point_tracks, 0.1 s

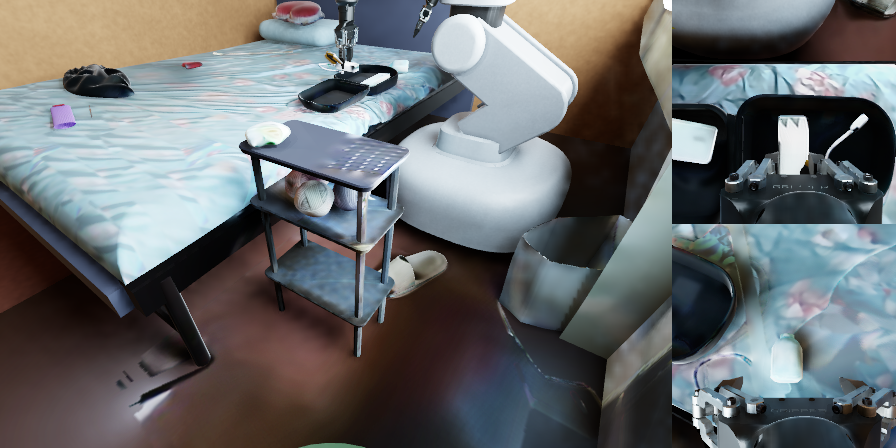R 328 -796 1445, -39 68 63, 20 -60 77, 103. L 33 -537 1154, 0 82 57, -60 46 -66, 32. Camera 407, -2 -79 -61
0: (429.5, 4.9, 1.369)
1: (413.3, 38.2, 1.397)
2: (414.1, 33.1, 1.492)
10: (346.6, 23.6, 1.085)
11: (341.4, 65.9, 1.137)
12: (350.3, 63.6, 1.171)

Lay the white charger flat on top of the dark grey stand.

0: (429.5, 4.8, 1.369)
1: (413.3, 38.1, 1.397)
2: (414.1, 33.1, 1.492)
10: (346.1, 23.0, 1.084)
11: (341.9, 65.2, 1.139)
12: (349.1, 63.2, 1.167)
